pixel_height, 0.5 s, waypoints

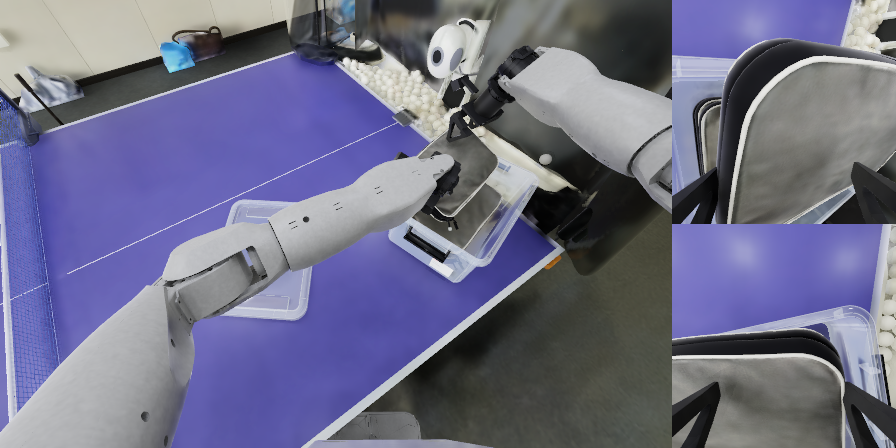R 344 548 663, -24 95 20, 80 7 59, 90. L 242 585 500, 25 79 56, 51 -60 62, 90. Base. Head 0 56. Camera 838, 0 84 55, 100 0 0

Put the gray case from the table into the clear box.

R457134286498498504499 L436190246498502499499 B500500501 E500500
